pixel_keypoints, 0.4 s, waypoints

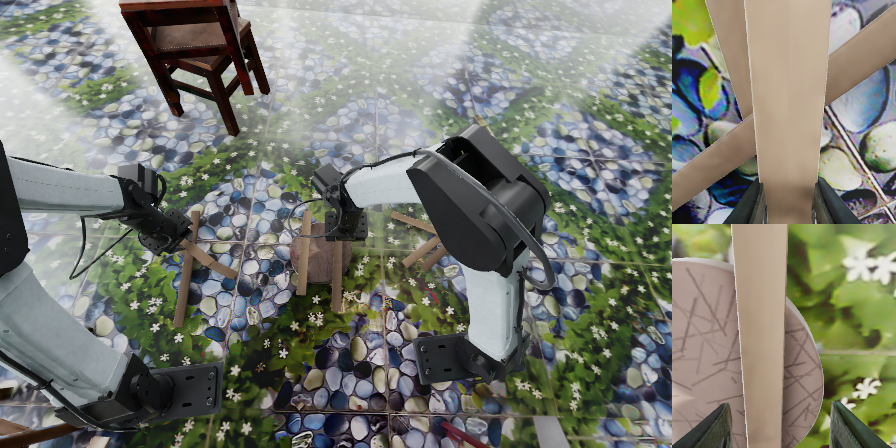R 19 36 697, -6 41 91, 100 1 6, 49. L -393 48 671, -3 38 93, 58 -75 32, 24. Camera 724, 5 -41 -91

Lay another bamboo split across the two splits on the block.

R550479483526517478553504492 L362487473388516467380518484
